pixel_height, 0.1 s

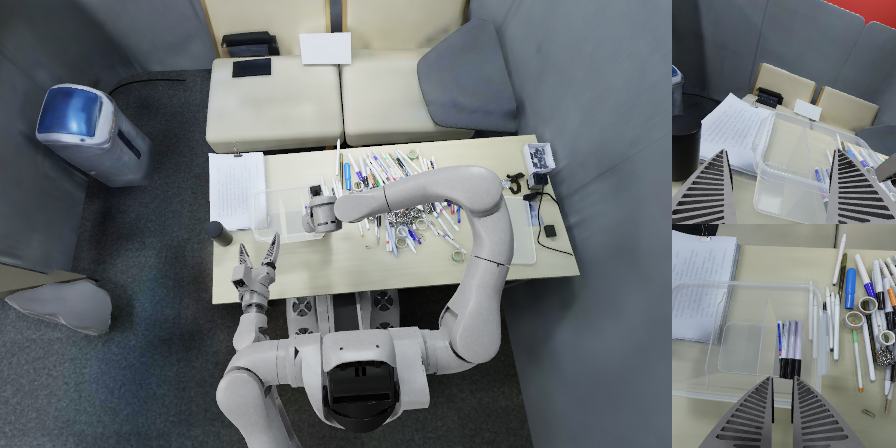R -75 1079 378, -14 95 27, 97 8 21, 23. L -255 1065 307, -8 37 93, 93 -31 21, 119. Camera 1272, -1 95 32, 100 1 0

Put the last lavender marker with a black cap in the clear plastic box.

R316222193500500500501
